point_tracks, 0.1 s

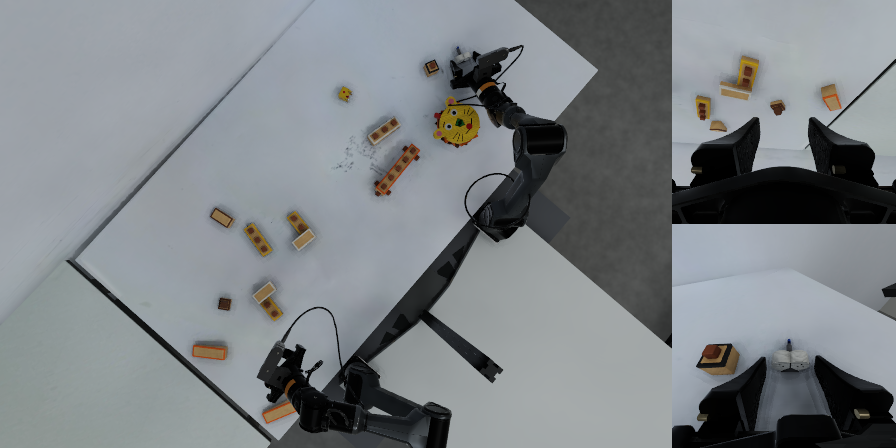R 366 -467 1339, -31 -78 54, 93 -36 2, 63. L -152 333 1161, -48 -25 84, -50 86 -3, 50. Camera 1340, 0 -4 -100
0: (484.3, 86.7, 1.274)
1: (450.5, 65.7, 1.338)
2: (477.5, 55.3, 1.339)
10: (294.3, 384.6, 1.060)
11: (267.5, 370.9, 1.160)
12: (281.8, 346.3, 1.162)

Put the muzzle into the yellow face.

0: (484.2, 85.6, 1.272)
1: (450.2, 64.1, 1.334)
2: (477.7, 53.6, 1.336)
10: (294.4, 384.7, 1.060)
11: (267.5, 371.0, 1.160)
12: (281.9, 346.3, 1.162)
